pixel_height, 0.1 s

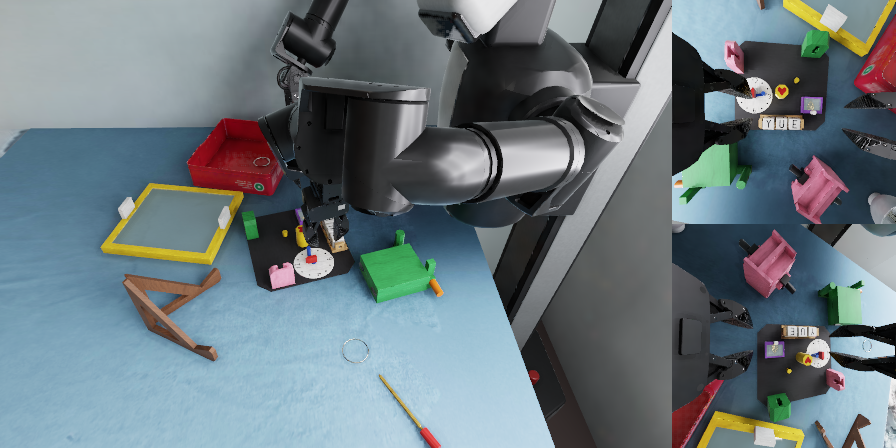R -70 657 855, 12 91 -39, -95 0 -30, 44. L -22 657 649, -1 98 20, 95 -6 32, 37. Camera 724, 0 68 73, 100 0 0

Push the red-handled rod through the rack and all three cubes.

R309183067500500500501 L325253065510498499501
